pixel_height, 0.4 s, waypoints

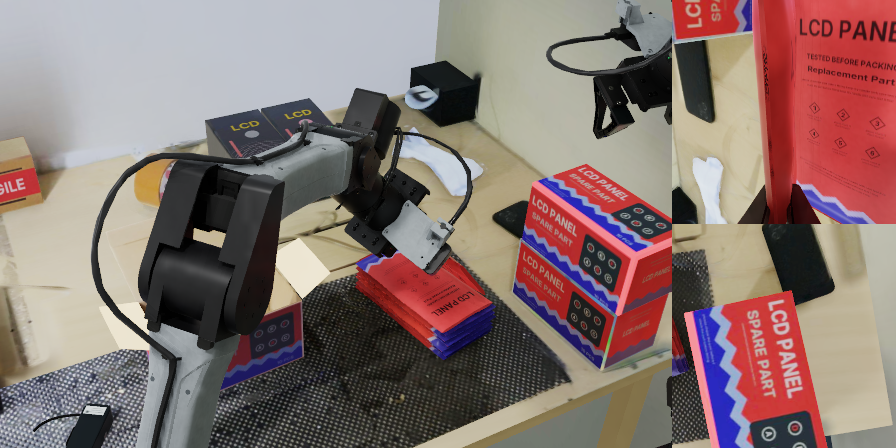R 361 470 855, -14 89 44, 95 -1 32, 98. L 104 631 837, 52 76 39, -60 65 -47, 7. Camera 779, 0 59 81, 100 0 0

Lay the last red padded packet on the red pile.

R637120309500500500500 L413259112498500501495
